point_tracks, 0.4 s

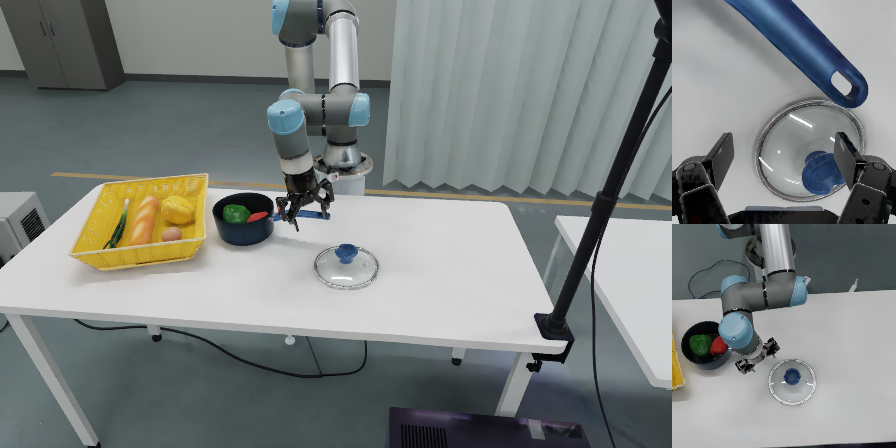R -65 -4 1097, 15 77 62, 88 -38 27, 79. Camera 720, 0 -83 -56
0: (301.7, 183.6, 1.023)
1: (293.4, 229.7, 1.084)
2: (327.9, 215.1, 1.110)

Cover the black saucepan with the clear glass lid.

0: (347.3, 197.0, 1.002)
1: (328.3, 243.3, 1.052)
2: (364.5, 233.6, 1.086)
